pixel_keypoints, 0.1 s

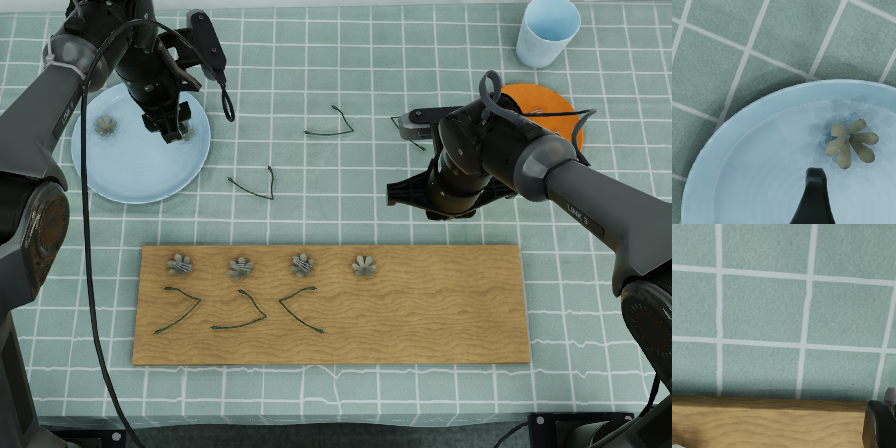R 128 -18 837, -1 28 96, 100 -6 3, 5. L -207 -141 872, 5 30 95, 36 89 -30, 43. Camera 847, 2 -34 -94

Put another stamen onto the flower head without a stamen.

R565483464544529468559522470 L308260500345365500331304500
